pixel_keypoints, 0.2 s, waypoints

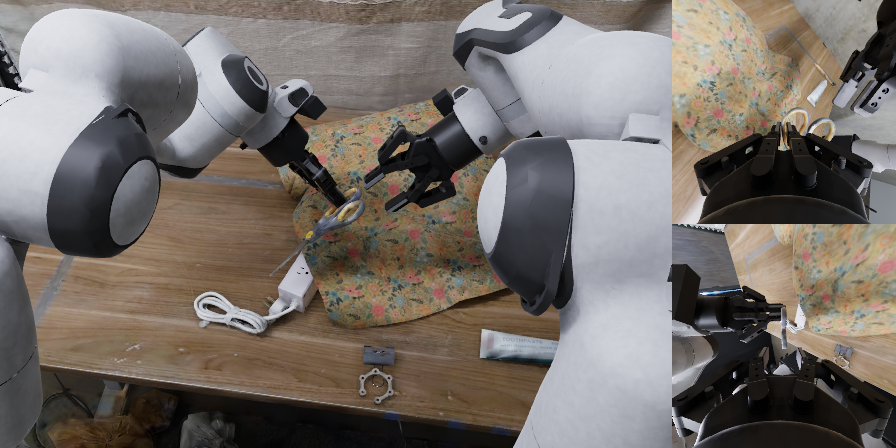R 73 -49 969, -76 53 36, 65 64 41, 45. L -3 -46 1050, 62 64 46, 38 28 -88, 9. Camera 953, 0 -66 -75

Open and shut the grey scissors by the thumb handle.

R611385497532428498559473500 L450380491501459494496454486
